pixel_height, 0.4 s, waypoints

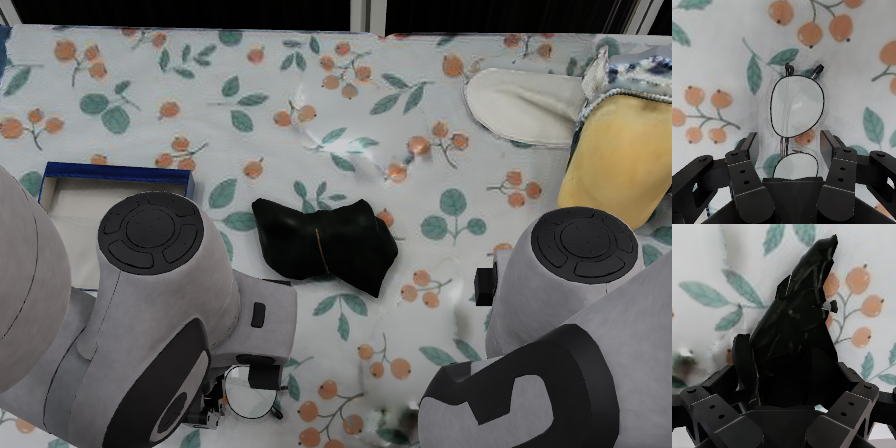R 173 823 211, 3 100 -9, 100 -3 -2, 85. L -119 821 248, 1 100 0, -9 0 -100, 55. Camera 847, 0 89 46, 100 0 0

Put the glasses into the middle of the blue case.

R512414025500500500500 L216380025499500500499
